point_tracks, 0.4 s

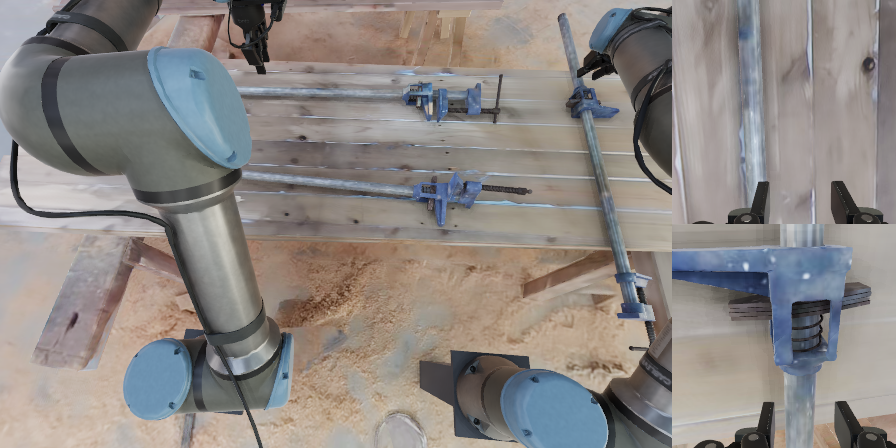R 694 -412 874, -12 6 99, -99 -11 -12, 43. L -188 -413 823, 6 45 89, -10 89 -44, 44. Camera 758, -4 -36 -93
0: (635.1, 47.0, 0.755)
1: (599.3, 75.5, 0.878)
2: (578.7, 71.8, 0.871)
10: (248.8, 16.0, 0.716)
11: (260.4, 72.3, 0.809)
12: (265.5, 55.9, 0.837)

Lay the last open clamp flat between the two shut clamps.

0: (628.7, 50.7, 0.773)
1: (594.5, 78.2, 0.895)
2: (574.2, 74.5, 0.888)
10: (248.8, 15.9, 0.716)
11: (260.5, 72.2, 0.809)
12: (265.5, 55.9, 0.837)
